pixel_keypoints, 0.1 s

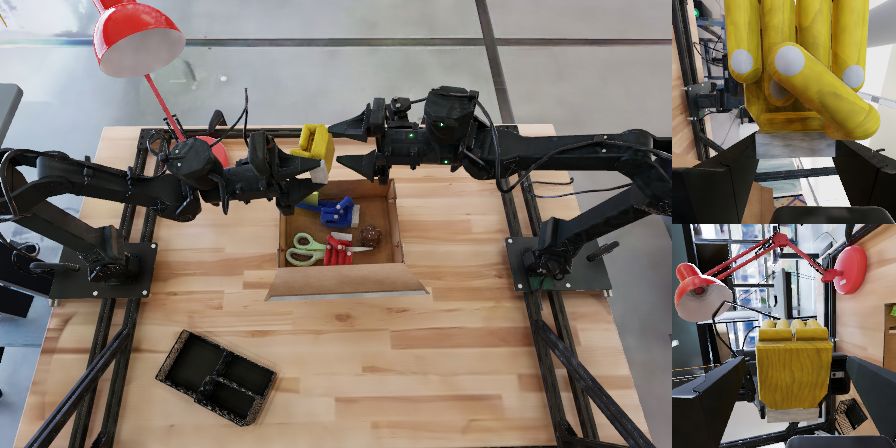R 5 -135 659, -97 -7 23, 17 44 88, 77. L -32 -85 639, 99 -12 -10, -14 -41 -90, 48. Camera 834, 1 -40 -92

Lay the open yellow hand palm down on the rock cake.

R569385501494354497504409504 L413438500480419532483430470
